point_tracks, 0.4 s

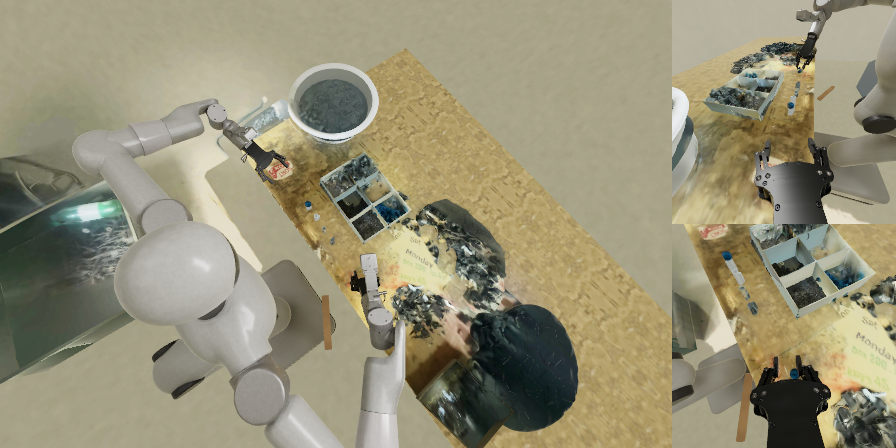R 82 159 994, -11 -38 92, 98 -17 5, 31. L -199 -176 1074, 72 66 22, -61 75 -24, 70. Camera 1046, 0 -29 -96
0: (369.9, 296.9, 0.884)
1: (353.9, 275.7, 0.993)
2: (369.8, 272.9, 0.995)
10: (250.2, 147.6, 1.048)
11: (269.0, 182.0, 1.064)
12: (286.2, 163.2, 1.085)

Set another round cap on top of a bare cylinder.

0: (376.1, 303.5, 0.882)
1: (359.6, 281.4, 0.991)
2: (375.8, 278.7, 0.993)
10: (250.1, 147.6, 1.048)
11: (268.8, 182.1, 1.064)
12: (286.2, 163.1, 1.085)
